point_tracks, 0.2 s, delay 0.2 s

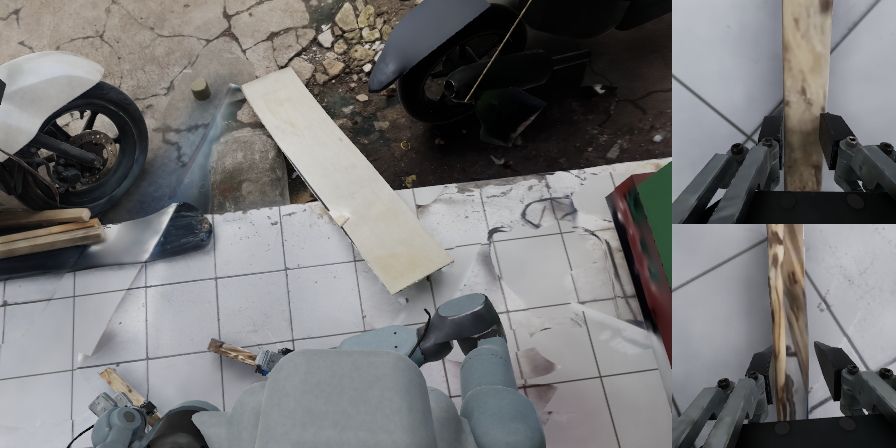R -171 369 1421, -42 16 90, 31 -90 30, 35. L -483 488 1390, -13 22 97, 64 -73 25, 26. Camera 1502, -1 -32 -95
0: (286.1, 368.3, 1.313)
1: (267.1, 374.9, 1.412)
2: (274.4, 354.3, 1.429)
10: (137.2, 420.3, 1.274)
11: (154.2, 406.8, 1.396)
12: (141.3, 421.1, 1.385)

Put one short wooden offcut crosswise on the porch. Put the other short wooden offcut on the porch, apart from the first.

0: (304.5, 357.5, 1.269)
1: (286.0, 356.1, 1.375)
2: (289.3, 348.7, 1.380)
10: (145.6, 408.9, 1.251)
11: (159.0, 399.9, 1.370)
12: (152.8, 406.1, 1.365)
